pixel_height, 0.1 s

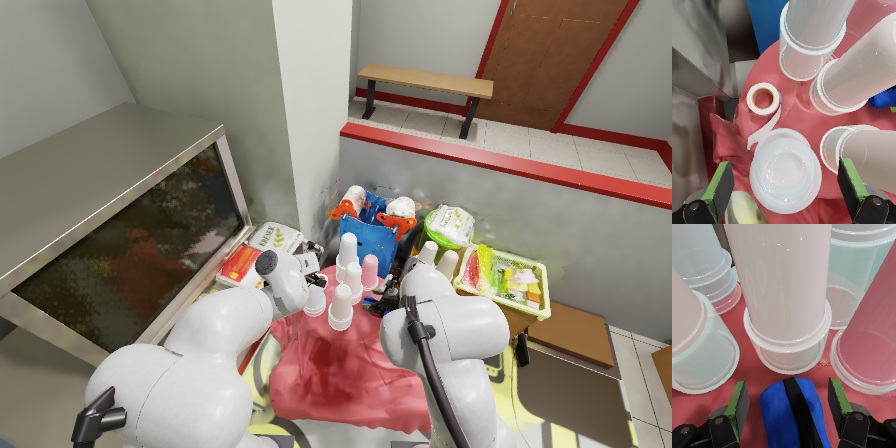R 144 1045 574, -68 57 45, 55 0 83, 71. L -79 899 579, 28 86 43, 86 -3 -50, 87. Camera 1111, 1 73 69, 100 -1 0

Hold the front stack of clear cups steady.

R369298066500500500499 L313273242499498500501
